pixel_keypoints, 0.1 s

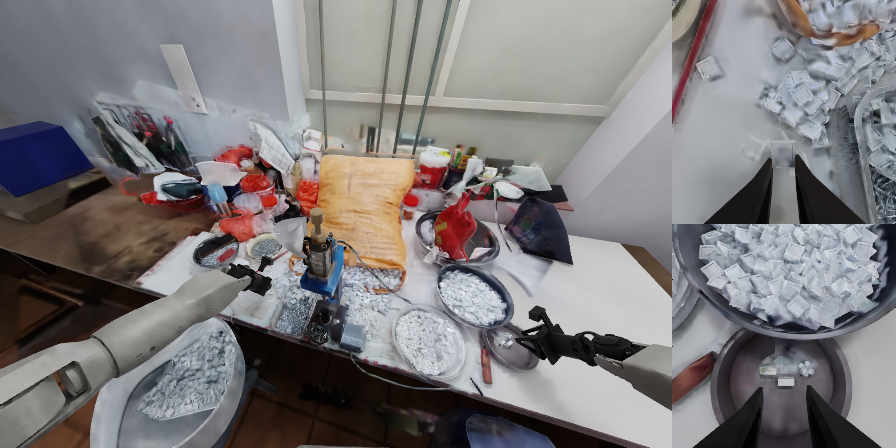R 607 369 690, -26 30 92, 88 -33 35, 36. L -280 254 867, 18 41 90, 92 26 -30, 19. Base. Camera 833, -1 -74 -67

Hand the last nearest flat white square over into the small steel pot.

R729690481677682482684670481 L415587480435595485431592480 B500500500
